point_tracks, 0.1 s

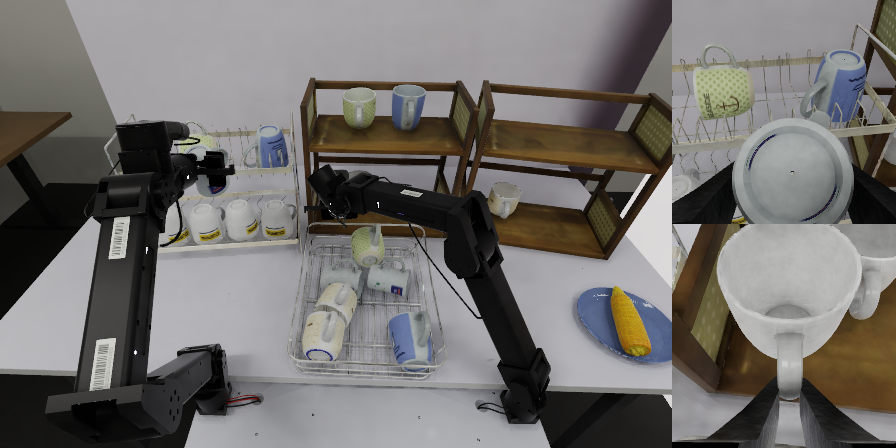R 6 -39 966, -3 2 100, 100 -4 3, 13. L -256 -116 684, 4 -35 93, 100 3 -3, 61. Camera 704, 0 -76 -65
0: (340.1, 206.4, 0.846)
1: (332.0, 209.6, 0.966)
2: (344.3, 209.1, 0.967)
10: (171.5, 177.3, 0.572)
11: (222.0, 163.1, 0.683)
12: (180.0, 162.1, 0.686)

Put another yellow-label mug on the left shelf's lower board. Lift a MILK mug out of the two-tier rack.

0: (339.2, 206.9, 0.869)
1: (332.8, 209.5, 0.988)
2: (340.1, 209.2, 0.989)
10: (171.6, 177.2, 0.572)
11: (211.5, 162.9, 0.684)
12: (190.6, 162.4, 0.685)
